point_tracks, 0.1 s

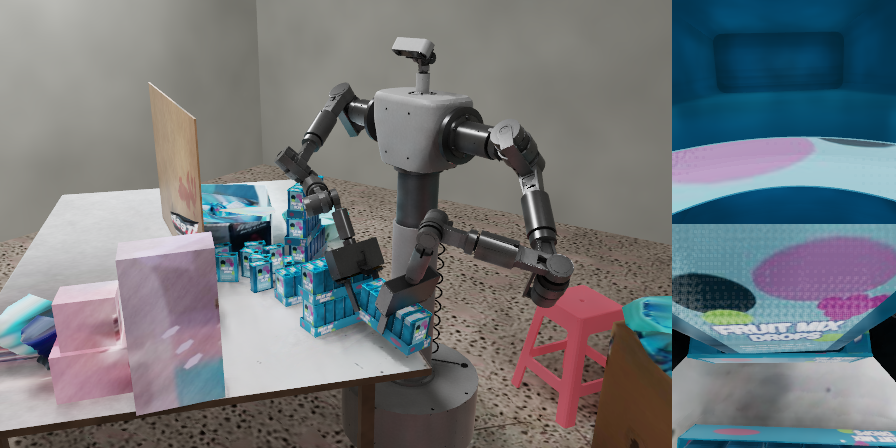R 95 223 1747, 31 95 -8, -80 22 -57, 88. L 160 271 1673, -20 75 63, 81 -24 54, 88. Camera 922, 0 -94 -34
0: (356.0, 262.2, 1.756)
1: (383.4, 296.8, 1.777)
2: (354.5, 307.7, 1.716)
10: (406.6, 293.1, 1.597)
11: (409.2, 316.6, 1.702)
12: (379.5, 329.4, 1.644)

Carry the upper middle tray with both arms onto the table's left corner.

0: (356.4, 261.9, 1.755)
1: (384.6, 296.2, 1.778)
2: (354.0, 307.8, 1.713)
10: (406.5, 292.4, 1.598)
11: (403.5, 318.2, 1.692)
12: (384.8, 325.8, 1.656)
